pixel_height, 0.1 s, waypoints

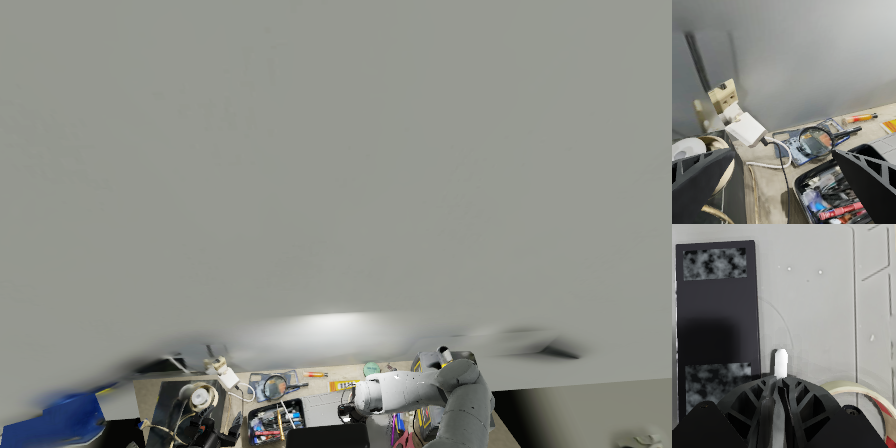R 54 1357 312, -26 97 -4, -13 0 99, 7. L -341 1148 281, 14 57 81, 98 4 -20, 79. Camera 1387, 0 73 68, 100 0 0

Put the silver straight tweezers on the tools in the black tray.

R353415063500500500493
